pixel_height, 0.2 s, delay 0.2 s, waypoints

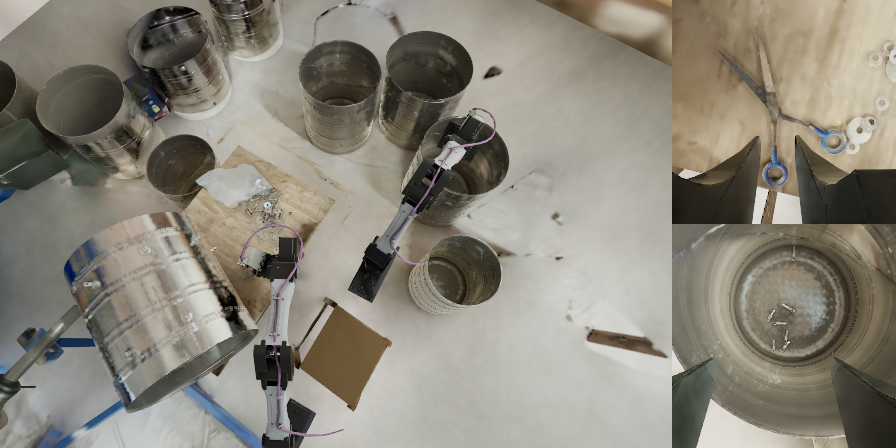R 460 1281 713, 32 76 56, 86 0 -50, 86. L -235 1267 244, -66 72 22, 28 -4 96, 25. Camera 1324, 0 95 30, 100 0 0

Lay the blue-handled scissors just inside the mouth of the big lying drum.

R456149043500500499501 L268271031495498502500
